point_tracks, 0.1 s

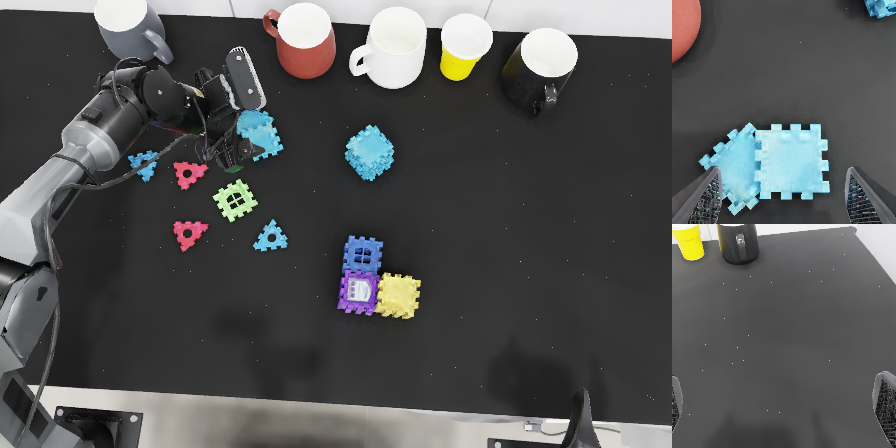R 301 191 566, 19 -72 67, 97 22 -5, 100. L -126 -138 812, 42 2 91, 34 93 -17, 66. Camera 798, 0 -28 -96
0: (658.3, 545.8, 0.486)
1: (576.3, 400.5, 0.568)
2: (695.4, 428.4, 0.563)
10: (195.0, 112.1, 0.703)
11: (257.9, 155.4, 0.805)
12: (239.5, 102.1, 0.819)

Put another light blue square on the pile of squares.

0: (658.4, 545.8, 0.486)
1: (576.4, 400.6, 0.568)
2: (695.5, 428.4, 0.563)
10: (201.0, 114.3, 0.710)
11: (262.4, 157.5, 0.812)
12: (244.0, 104.0, 0.827)
